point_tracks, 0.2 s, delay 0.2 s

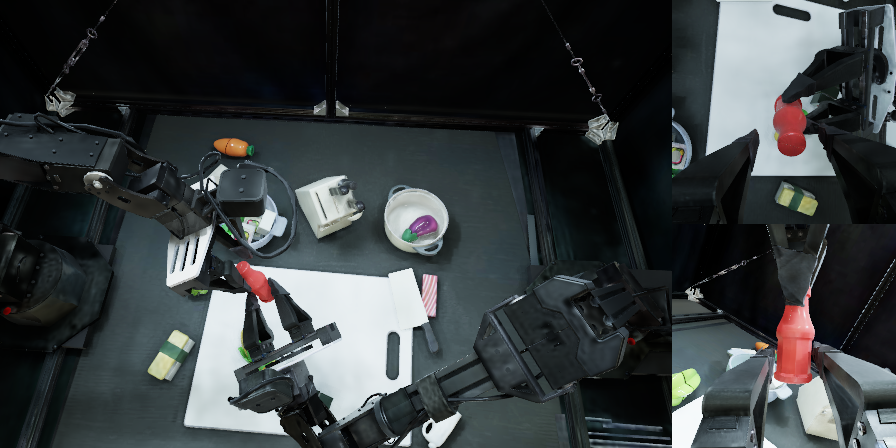R -102 93 619, -43 -88 19, 85 -47 -25, 29. L -122 61 593, 50 54 68, 6 76 -65, 46. Camera 787, 2 -44 -90
0: (298.3, 373.0, 0.596)
1: (248.8, 298.4, 0.625)
2: (277.2, 283.4, 0.613)
10: (176.9, 220.8, 0.512)
11: (242.1, 291.4, 0.571)
12: (245.7, 250.2, 0.615)

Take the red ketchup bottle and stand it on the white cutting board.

0: (298.5, 373.3, 0.596)
1: (257.2, 294.3, 0.622)
2: (269.0, 288.2, 0.617)
10: (177.6, 220.5, 0.512)
11: (244.0, 276.1, 0.587)
12: (245.1, 263.7, 0.600)
